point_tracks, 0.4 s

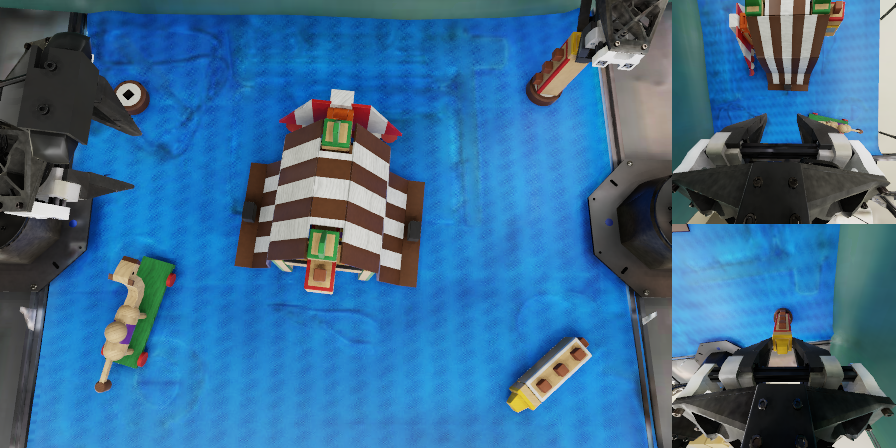R 328 -238 609, 0 21 98, 13 -97 21, 30. L -217 -69 472, 44 15 88, -9 99 -13, 48. Camera 678, 0 -20 -98
0: (645.0, -24.1, 0.491)
1: (585.0, 60.0, 0.604)
2: (585.8, 25.9, 0.614)
10: (-6.9, 112.9, 0.366)
11: (117.5, 188.5, 0.467)
12: (127.1, 124.1, 0.476)

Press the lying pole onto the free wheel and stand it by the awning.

0: (644.0, -24.1, 0.491)
1: (584.0, 70.2, 0.601)
2: (585.3, 16.2, 0.617)
10: (-6.8, 112.9, 0.366)
11: (117.4, 188.8, 0.467)
12: (127.1, 123.9, 0.476)
